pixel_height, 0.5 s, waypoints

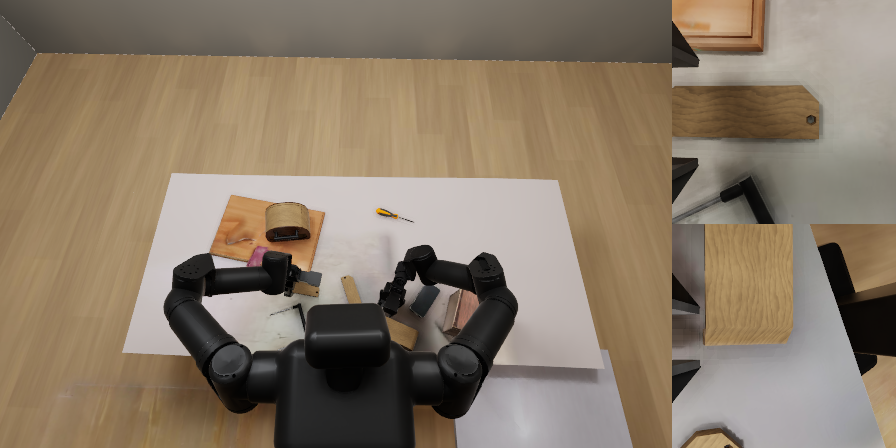R 166 1333 222, -22 87 -45, -91 -1 42, 34. L -197 1320 322, 0 100 0, -18 0 -98, 68. Camera 1375, -2 92 40, 100 2 0

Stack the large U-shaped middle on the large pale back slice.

R384315020500500500500 L292284055500500500501
